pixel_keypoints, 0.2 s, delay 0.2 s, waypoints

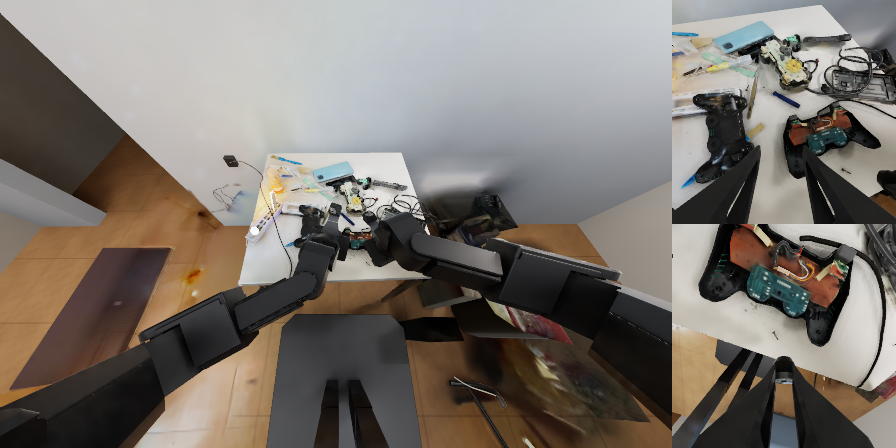R 122 99 534, -3 52 85, 91 -34 24, 17. L -1 31 554, 22 -23 95, 95 26 -16, 47. Base. Camera 582, -1 -50 -87

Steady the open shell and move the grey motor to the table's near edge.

R550522555540561528548554524 L486494523506492526487485522 B500500500
